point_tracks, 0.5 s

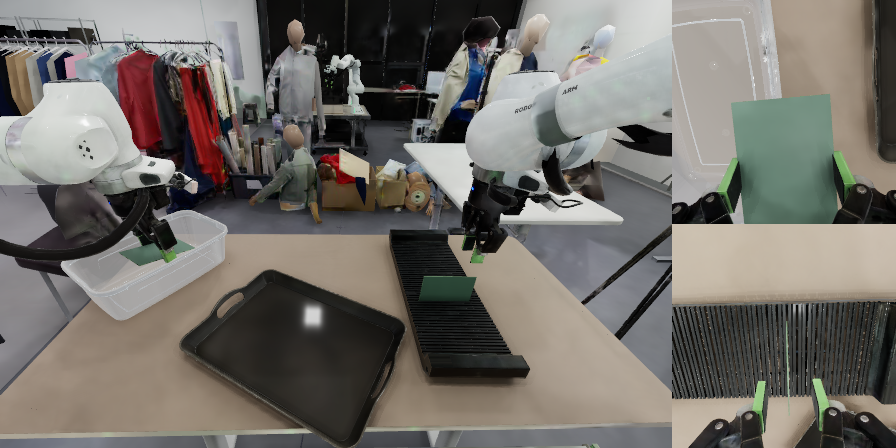R 293 60 643, -3 86 50, 2 50 -86, 40. L -386 63 657, 4 81 58, 84 28 -46, 80. Camera 533, 2 -87 -49
0: (488.3, 201.5, 0.583)
1: (467.0, 244.2, 0.669)
2: (478.7, 260.5, 0.617)
10: (136.2, 206.3, 0.587)
11: (173.4, 260.4, 0.634)
12: (147.1, 245.6, 0.679)

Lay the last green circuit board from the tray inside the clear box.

0: (488.2, 201.5, 0.583)
1: (467.0, 244.2, 0.669)
2: (478.7, 260.5, 0.617)
10: (123.0, 197.9, 0.625)
11: (154.4, 246.5, 0.682)
12: (140.2, 238.3, 0.710)
